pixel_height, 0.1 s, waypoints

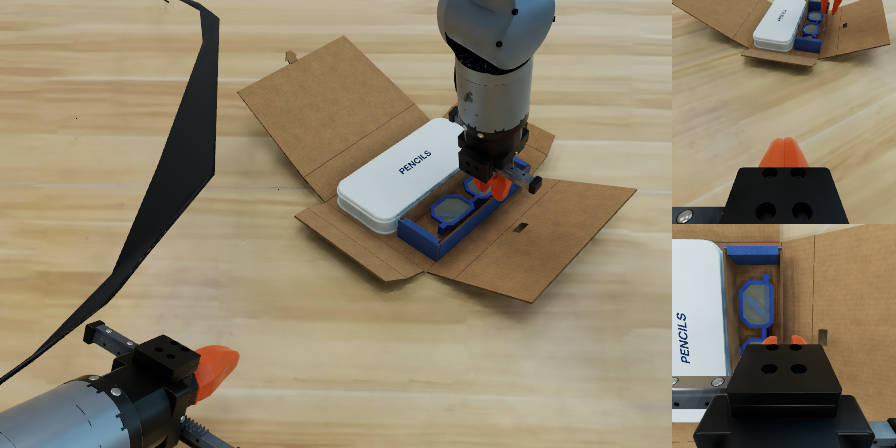R 171 465 498, 20 96 19, 71 -1 -70, 13. L -92 415 253, 42 56 71, 86 0 -51, 0. Camera 521, -1 72 69, 100 1 0

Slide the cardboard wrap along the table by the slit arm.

R493178071500500500501 L224358106
